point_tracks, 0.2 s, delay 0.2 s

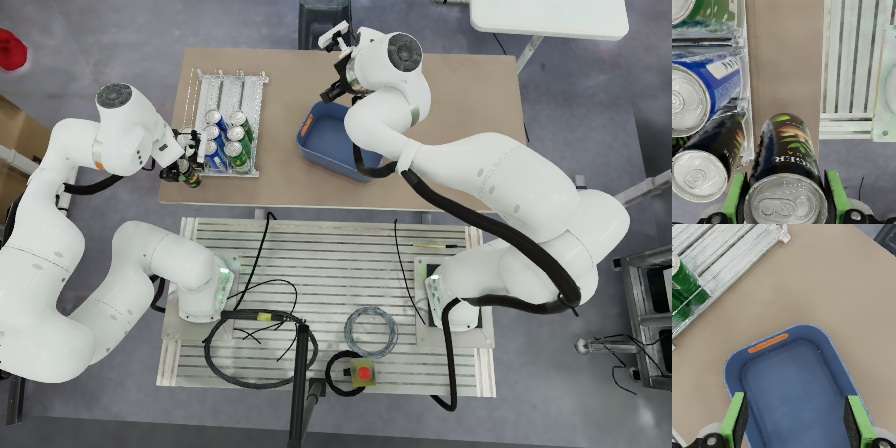R 2 -354 999, -36 -14 92, 76 -63 20, 66. L -435 -159 1086, 1 28 96, -2 96 -28, 53. Camera 1155, 0 -29 -96
0: (355.3, 78.5, 0.888)
1: (324.1, 97.2, 0.990)
2: (348.9, 78.9, 1.007)
10: (163.4, 148.0, 0.970)
11: (180.4, 179.9, 1.075)
12: (183.7, 156.1, 1.096)

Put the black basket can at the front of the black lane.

0: (355.0, 78.7, 0.890)
1: (324.2, 97.6, 0.993)
2: (349.2, 79.3, 1.010)
10: (159.8, 148.1, 0.974)
11: (178.1, 172.6, 1.085)
12: (179.6, 161.9, 1.094)
